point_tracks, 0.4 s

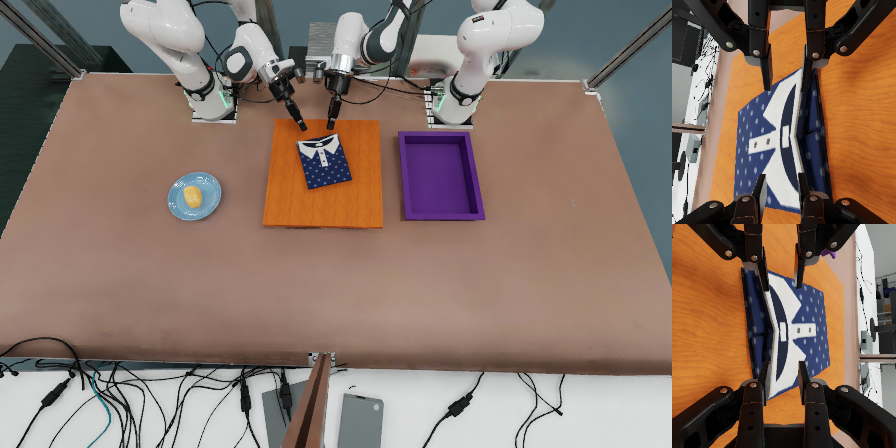R -120 -356 962, 49 81 33, 6 34 -94, 31. L -20 -364 968, -22 93 30, -14 -34 93, 31. Camera 932, 0 -32 -95
0: (285.6, 96.1, 0.923)
1: (303.9, 127.6, 0.985)
2: (303.1, 127.5, 0.938)
10: (337.8, 91.2, 0.932)
11: (329.7, 126.2, 0.991)
12: (331.4, 126.1, 0.944)

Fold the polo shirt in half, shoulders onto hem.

0: (276.3, 87.4, 0.863)
1: (295.1, 119.5, 0.952)
2: (294.8, 123.2, 0.904)
10: (342.8, 79.0, 0.875)
11: (333.1, 114.4, 0.959)
12: (335.6, 117.7, 0.912)
